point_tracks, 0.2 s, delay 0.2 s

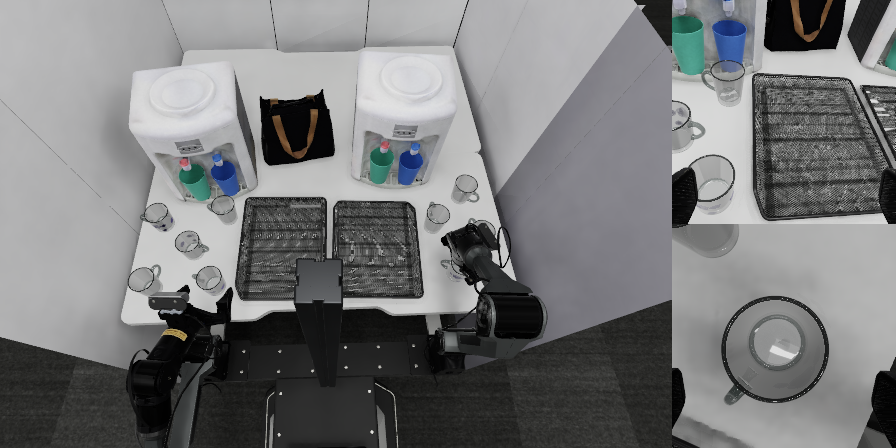R 358 107 1048, 29 32 90, 38 82 -42, 100. L -290 154 837, 15 -53 83, 99 3 -16, 100. Camera 1091, 1 -47 -88
0: (464.0, 250.9, 0.940)
1: (452.2, 244.0, 1.073)
2: (474.6, 280.7, 1.023)
10: (180.4, 333.8, 0.737)
11: (232.2, 294.0, 0.828)
12: (182.8, 290.8, 0.847)

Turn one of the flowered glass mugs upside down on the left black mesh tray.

0: (464.0, 249.1, 0.956)
1: (454.9, 243.6, 1.089)
2: (474.4, 280.7, 1.035)
